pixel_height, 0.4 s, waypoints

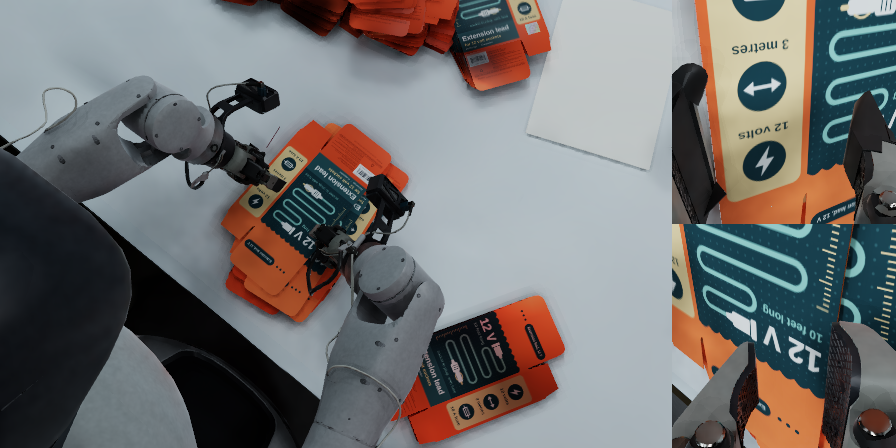R -23 1164 272, -45 76 48, 62 65 -45, 27. L -111 1158 368, 51 85 -8, 69 -47 -55, 50. Camera 1210, 0 97 24, 100 0 0

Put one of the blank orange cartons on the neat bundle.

R321240048513497530507 L269177051500501500499
